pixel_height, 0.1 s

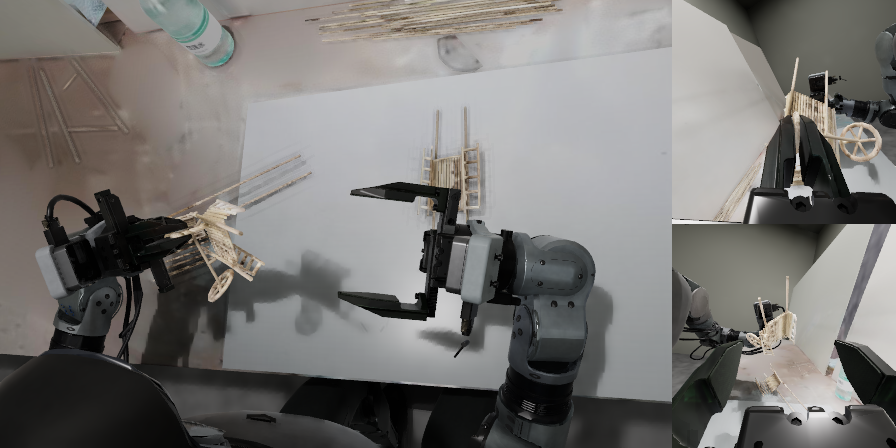R -121 440 70, -92 -36 12, 19 -17 97, 82. L -287 425 85, 94 -33 3, 17 40 -90, 4. Camera 685, -30 94 19, 95 30 0

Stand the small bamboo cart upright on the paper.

R318243255513481511500 L188234275493510485496
